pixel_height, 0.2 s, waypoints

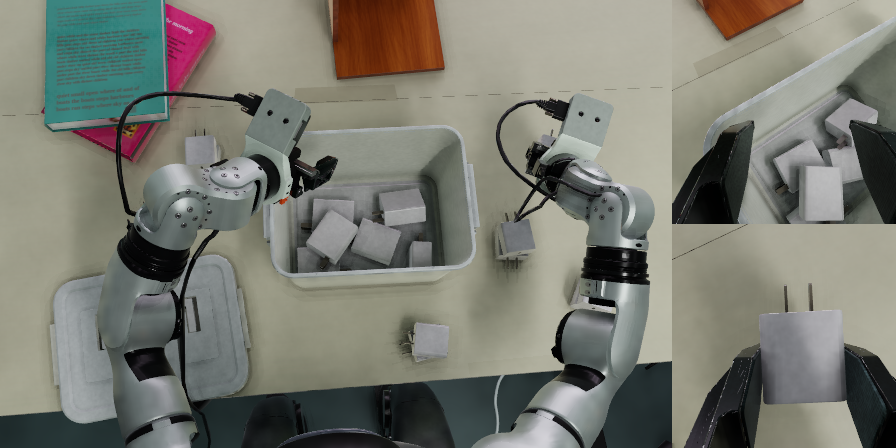R 287 840 336, 16 83 54, 94 5 -35, 40. L -29 739 301, 48 68 55, 84 -18 -52, 55. Camera 918, 0 96 28, 100 0 0

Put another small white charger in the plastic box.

R539147103506485502488 L296146181502494500501
